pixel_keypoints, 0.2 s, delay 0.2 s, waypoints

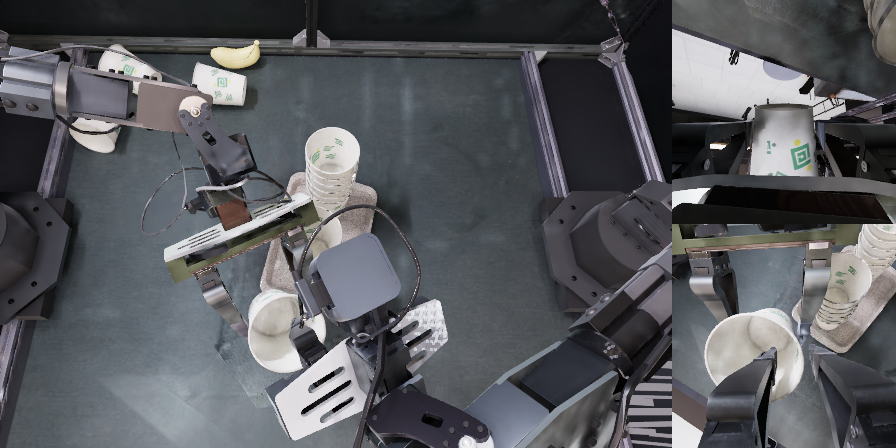R -22 90 451, -49 -24 84, 84 -41 37, 24. L -63 98 491, 27 89 36, 89 -38 26, 56. Camera 711, 5 -40 -92

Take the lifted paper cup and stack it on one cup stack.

R546731509469640519487626498 L400485499468620497410660502
